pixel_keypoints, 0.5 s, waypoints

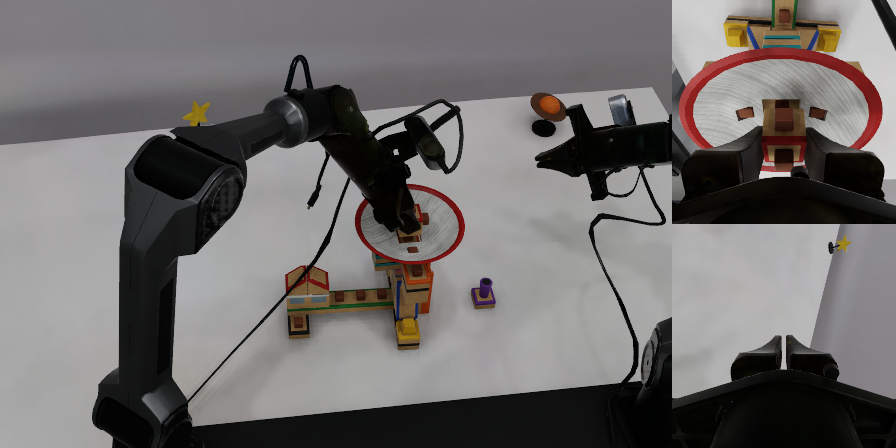R 320 -99 1289, -69 7 72, -35 -90 -25, 4. L 99 -13 1157, 49 54 68, -13 -73 67, 31. Camera 1047, 0 -68 -73

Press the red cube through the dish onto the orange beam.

R782387500711412499708394500 L531415504570483495573499513
